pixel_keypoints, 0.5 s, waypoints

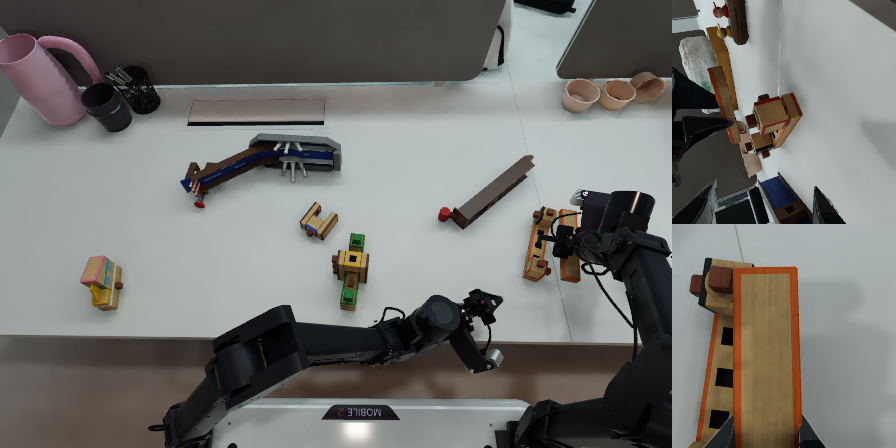R 471 41 836, 15 0 99, 97 18 -14, 31. L 288 152 787, 86 -19 47, -36 44 82, 49. Camera 865, -4 -46 -89

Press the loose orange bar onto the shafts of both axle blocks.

R740514499713508496723513500 L604648500638628503664610497
